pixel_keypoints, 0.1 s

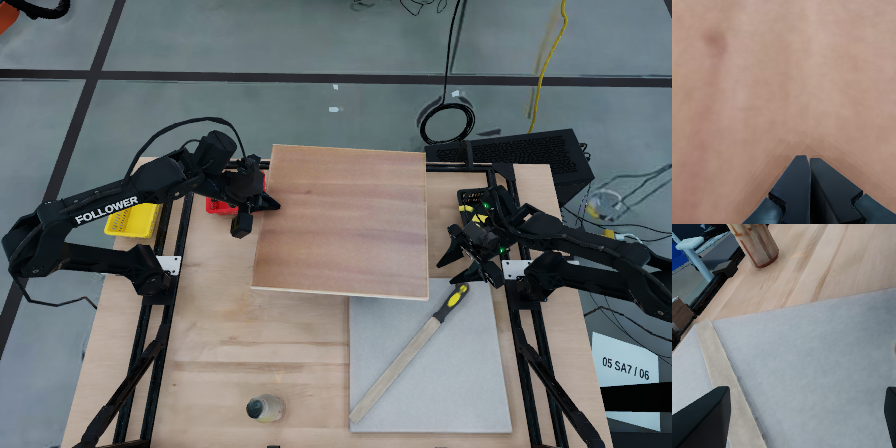R 256 109 930, -83 55 5, -34 -58 74, 52. L -137 -40 902, 76 27 59, -1 91 -41, 0. Camera 1025, 0 -41 -91

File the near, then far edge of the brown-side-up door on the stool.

R655533500622599508602563505 L389448501438480503439468503
